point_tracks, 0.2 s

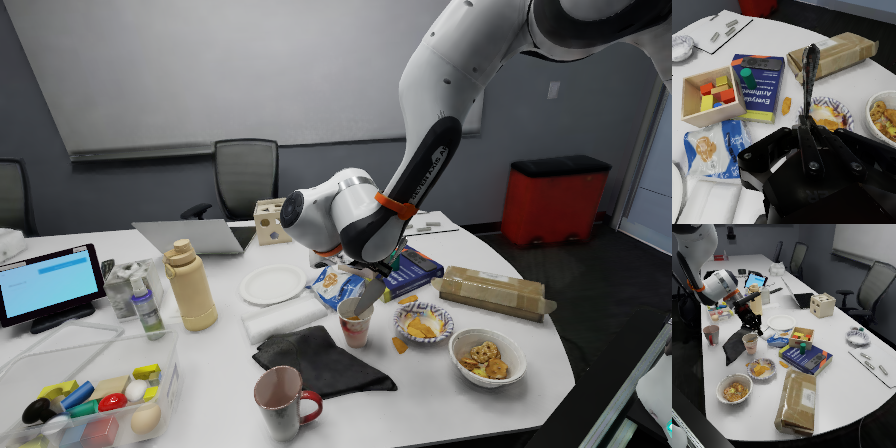R 123 114 807, 59 40 70, 60 36 -71, 7. Camera 630, -7 -90 -42
0: (359.5, 253.7, 0.723)
1: (381.9, 267.8, 0.816)
2: (389.6, 272.8, 0.798)

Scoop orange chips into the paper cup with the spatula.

0: (355.8, 255.4, 0.724)
1: (381.0, 266.7, 0.816)
2: (386.9, 270.4, 0.801)
